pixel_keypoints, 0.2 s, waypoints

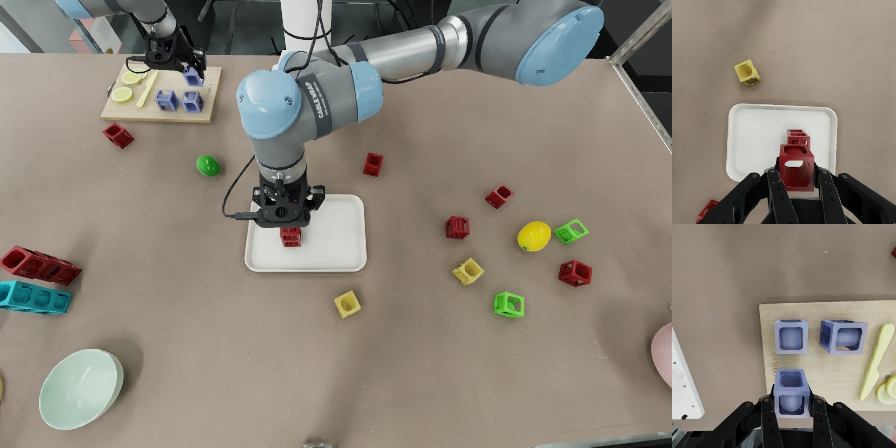R -445 -468 877, -5 16 99, -100 -3 -4, 45. L -93 -24 617, -4 41 91, -100 2 -5, 45. Camera 700, 5 -41 -91

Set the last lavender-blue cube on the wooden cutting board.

R342241522365286518357285520 L444450521446492519458491515
